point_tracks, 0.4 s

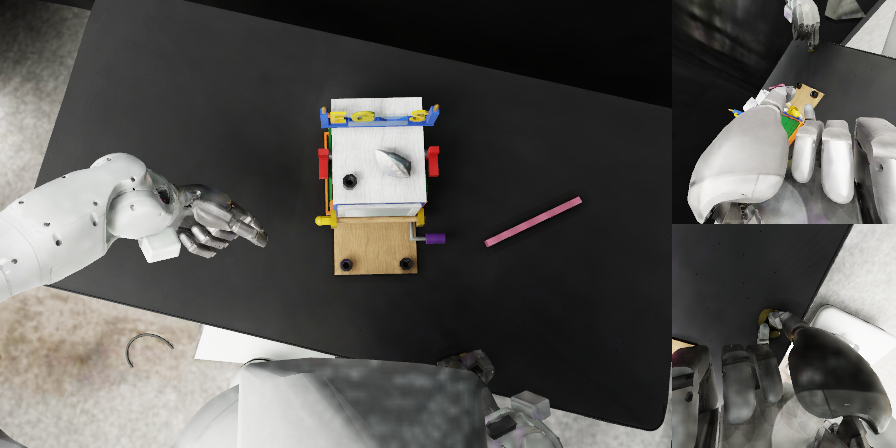R 235 248 977, 37 -33 87, 79 60 -11, 9, tips -41 -85 193, -39 -99 192, -24 -78 96, -5 -82 91, 16 -87 80. L -117 27 867, 82 56 10, -11 -1 99, 27, tips -45 77 196, -44 111 196, -25 77 99, -5 79 94, 14 83 85. Camera 1012, 0 -15 -99
0: (456.4, 406.5, 0.873)
1: (461.9, 359.2, 0.979)
2: (475.4, 369.6, 0.976)
3: (-0.041, -0.085, 0.193)
4: (-0.039, -0.099, 0.192)
5: (-0.024, -0.078, 0.096)
6: (-0.005, -0.082, 0.091)
7: (0.016, -0.087, 0.080)
10: (196.8, 197.4, 0.855)
11: (261.7, 240.4, 0.890)
12: (261.0, 241.6, 0.844)
13: (-0.045, 0.077, 0.196)
14: (-0.044, 0.111, 0.196)
15: (-0.025, 0.077, 0.099)
16: (-0.005, 0.079, 0.094)
17: (0.014, 0.083, 0.085)

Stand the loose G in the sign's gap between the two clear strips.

0: (440.8, 404.3, 0.874)
1: (451.5, 359.7, 0.980)
2: (463.8, 371.4, 0.976)
10: (196.7, 197.5, 0.855)
11: (261.7, 240.3, 0.891)
12: (261.0, 241.6, 0.843)
